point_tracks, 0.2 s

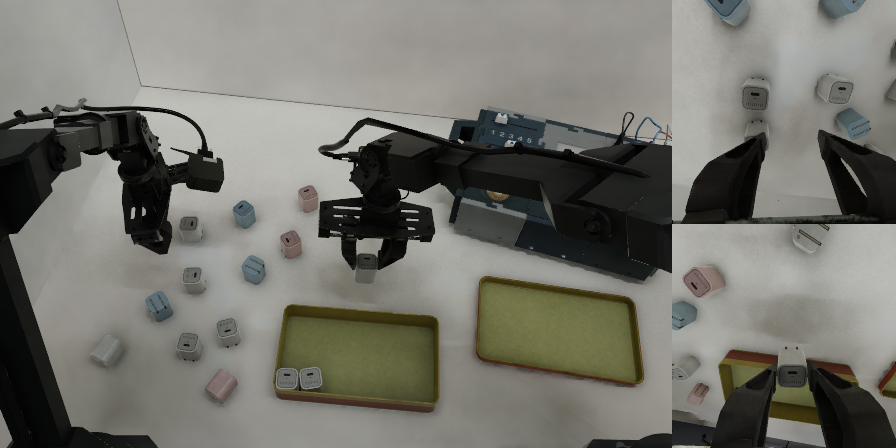R 44 55 846, -8 64 77, 100 5 6, 29. L -266 15 902, 0 64 77, 16 76 -63, 53. Camera 820, 0 -57 -82
0: (378.2, 206.8, 0.754)
1: (349.6, 261.9, 0.845)
2: (384.1, 263.4, 0.848)
10: (139.8, 177.9, 0.810)
11: (159.1, 252.7, 0.879)
12: (160.5, 215.6, 0.925)

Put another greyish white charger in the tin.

0: (387.9, 211.8, 0.746)
1: (361.1, 269.6, 0.833)
2: (385.3, 268.5, 0.839)
10: (125.7, 165.1, 0.823)
11: (147.8, 235.8, 0.899)
12: (147.2, 199.1, 0.941)
